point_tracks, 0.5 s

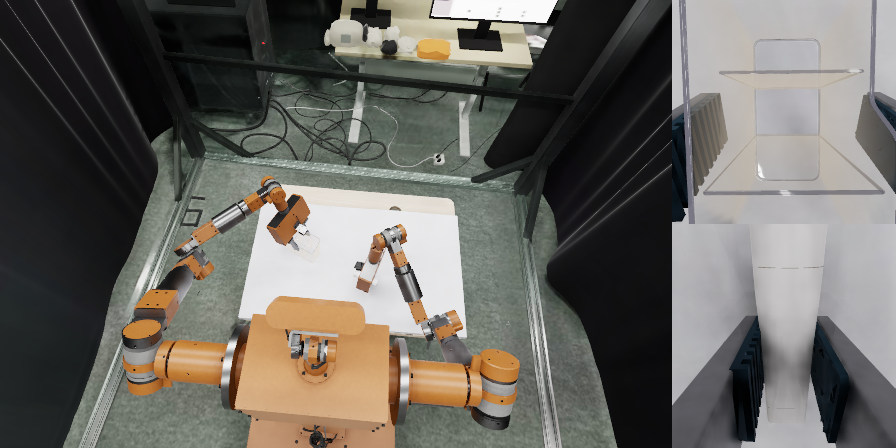R 114 195 1400, -4 50 87, 40 -79 47, 19. L -126 57 1425, 29 64 72, -51 73 -44, 61. Camera 1354, 1 -51 -86
0: (372.1, 264.9, 1.296)
1: (366.0, 283.3, 1.391)
2: (370.0, 274.0, 1.409)
10: (288.8, 218.5, 1.339)
11: (294.8, 248.4, 1.407)
12: (307.3, 231.5, 1.443)

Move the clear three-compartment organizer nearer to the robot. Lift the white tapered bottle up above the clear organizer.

0: (378.3, 265.0, 1.266)
1: (365.1, 280.2, 1.364)
2: (369.0, 271.3, 1.381)
10: (297.9, 243.5, 1.295)
11: (303.8, 272.8, 1.364)
12: (315.9, 255.2, 1.400)
